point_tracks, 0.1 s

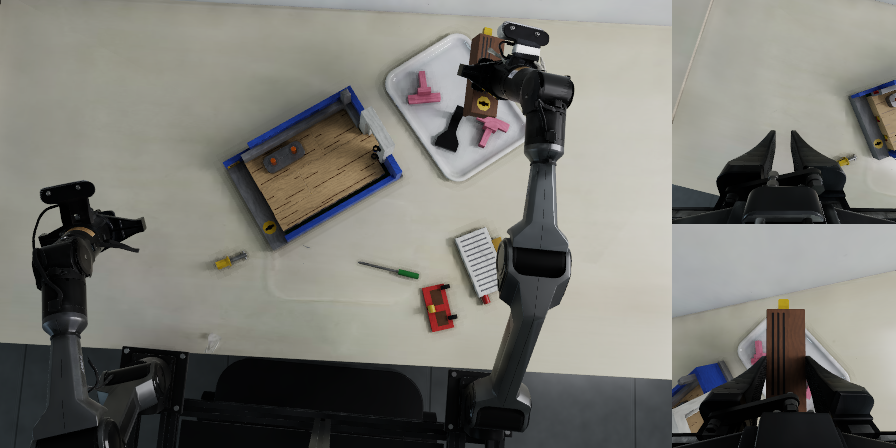R 274 -266 1225, -18 -32 93, 96 16 24, 50. L -392 -6 1161, -7 -27 96, 99 -17 2, 22. Camera 1315, 0 -14 -99
0: (518.0, 83.9, 1.114)
1: (471.7, 70.6, 1.217)
2: (507.4, 78.9, 1.234)
10: (84.0, 241.7, 1.046)
11: (116.4, 218.4, 1.162)
12: (91.8, 222.6, 1.161)

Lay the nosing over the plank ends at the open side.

0: (477.0, 86.6, 1.083)
1: (443.2, 76.1, 1.191)
2: (459.0, 78.1, 1.197)
10: (85.5, 241.8, 1.053)
11: (117.8, 219.3, 1.169)
12: (93.1, 223.6, 1.168)
